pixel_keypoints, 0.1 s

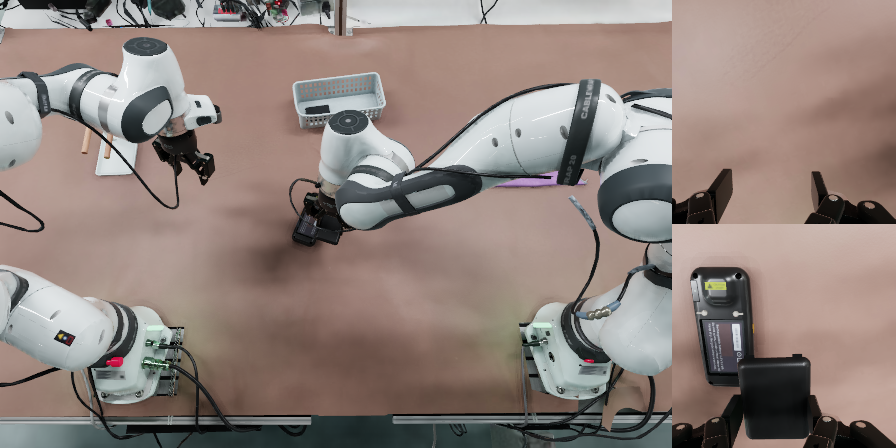R -13 8 992, -9 54 83, 95 30 -9, 56. L -351 -114 973, -8 54 84, 93 34 -13, 66. Camera 1036, 0 -35 -94

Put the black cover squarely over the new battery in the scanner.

R485455533476494529489500532 L344376502371437502343421501
